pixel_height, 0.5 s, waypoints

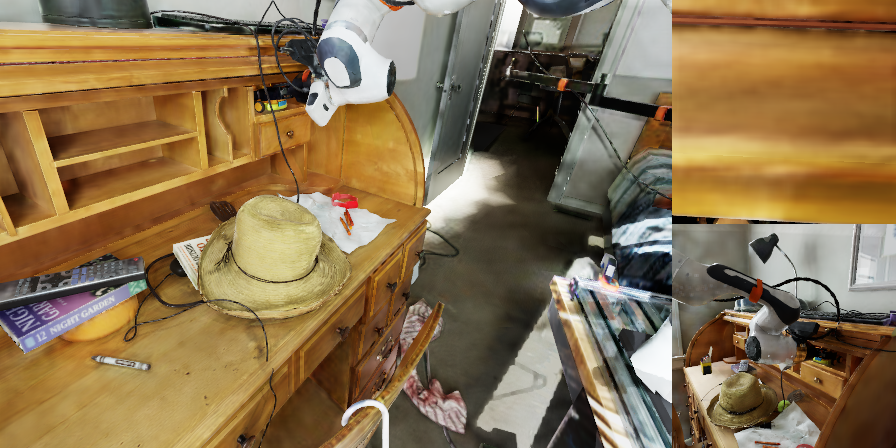R -170 152 942, -85 21 48, 49 -1 87, 84. Camera 439, 3 48 88, 100 -6 0

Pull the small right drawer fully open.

R287095290499500497500
